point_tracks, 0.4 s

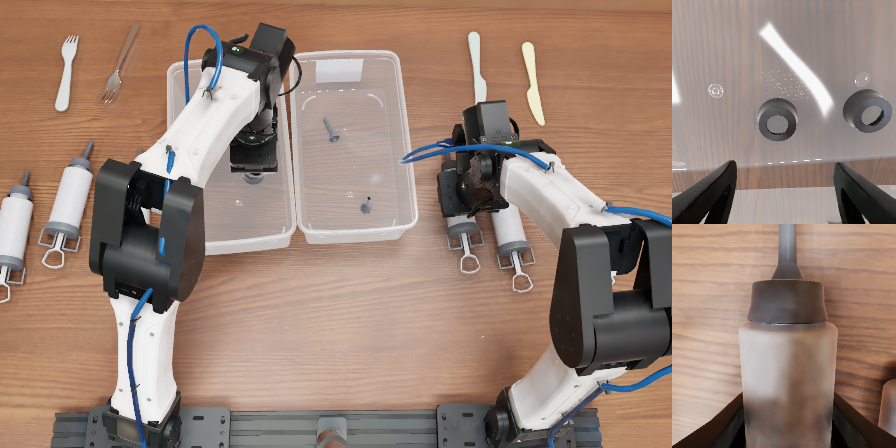R 200 -39 939, -8 14 99, 99 -9 10, 43. L -126 -109 901, -9 29 95, -3 -96 29, 59. Camera 892, 4 -32 -95
0: (481.1, 185.5, 0.821)
1: (438.3, 202.4, 0.936)
2: (475.2, 199.1, 0.942)
10: (252.6, 120.8, 0.787)
11: (256.8, 132.9, 0.913)
12: (256.4, 178.8, 0.890)

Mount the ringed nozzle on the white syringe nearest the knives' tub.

0: (480.5, 183.8, 0.829)
1: (441.0, 201.8, 0.945)
2: (473.9, 198.7, 0.949)
10: (251.8, 123.2, 0.796)
11: (254.1, 137.9, 0.921)
12: (256.0, 183.1, 0.896)
